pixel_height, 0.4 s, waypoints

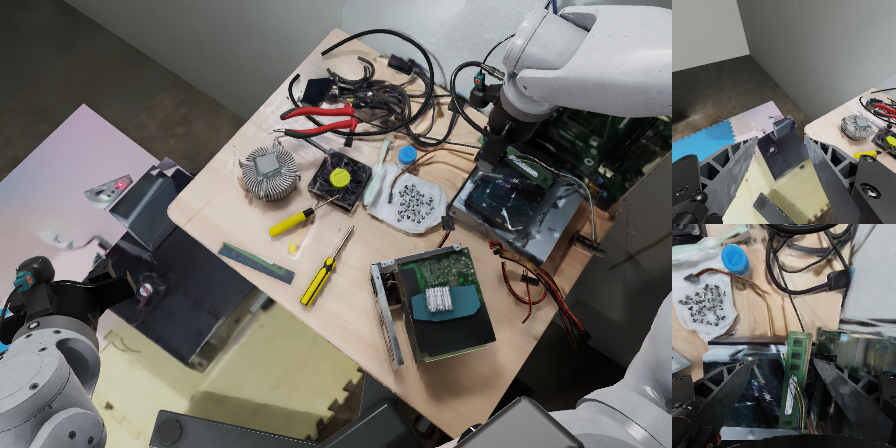R 255 826 428, 0 100 0, 56 0 83, 69. L -307 664 186, -29 66 69, 92 0 38, 54. Camera 900, 0 94 35, 100 0 0

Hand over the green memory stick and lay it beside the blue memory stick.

R497151075500500500460 L078271236500500500501
